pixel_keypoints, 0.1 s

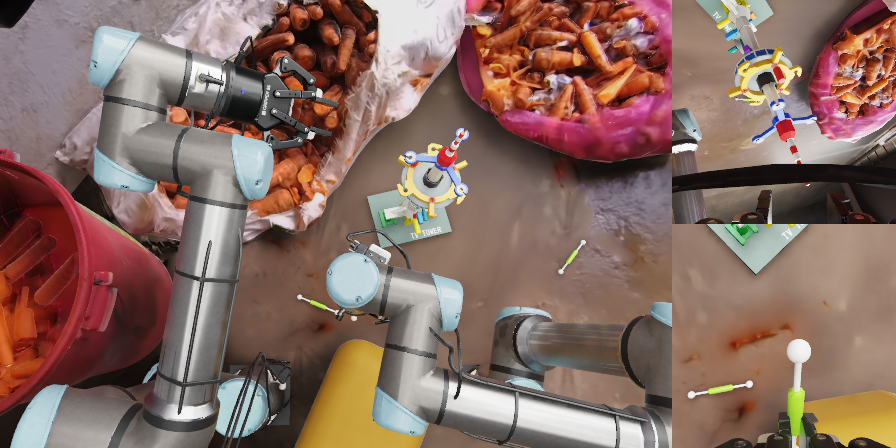R 50 160 956, 9 28 96, 85 48 -22, 10. L -17 -164 731, 86 13 50, 20 -97 -10, 41. Camera 1265, 0 -24 -97

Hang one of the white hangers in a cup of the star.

R518544498528532497537541499 L417312500493315500486369500
